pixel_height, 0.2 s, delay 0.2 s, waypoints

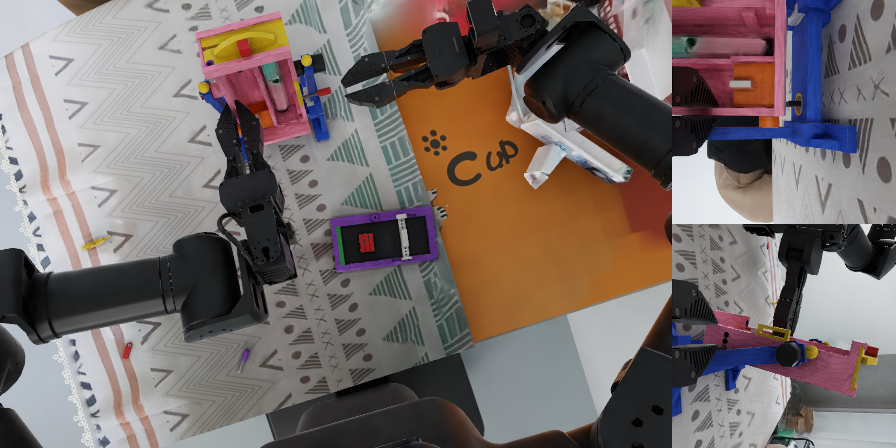R 32 695 209, -93 26 -26, -25 9 97, 19. L -146 673 166, -24 33 91, -97 0 -26, 7. Camera 808, 1 100 -1, 100 -1 0

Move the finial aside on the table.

R353089113500500500501 L236113135500500500512
